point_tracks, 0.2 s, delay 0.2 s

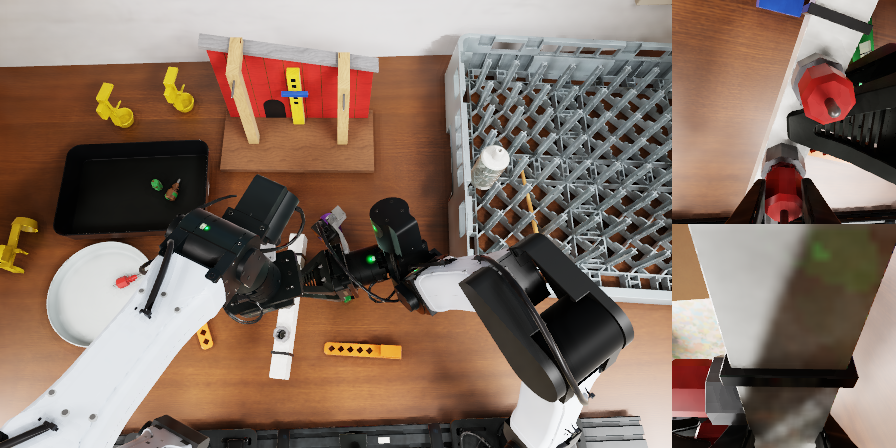R -63 100 714, -95 29 7, 18 36 91, 24. L -81 106 664, 19 36 91, 96 -28 -9, 18. Camera 792, 0 -36 -93
0: (369.0, 265.7, 0.706)
1: (292.4, 284.1, 0.694)
2: (299.6, 290.6, 0.734)
10: (251.6, 275.3, 0.554)
11: (293.2, 292.9, 0.662)
12: (268.8, 299.7, 0.665)

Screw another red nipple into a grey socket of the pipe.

0: (369.0, 265.8, 0.707)
1: (293.5, 285.0, 0.701)
2: (298.7, 289.7, 0.730)
10: (253.1, 276.3, 0.558)
11: (289.7, 298.0, 0.665)
12: (274.2, 296.6, 0.670)
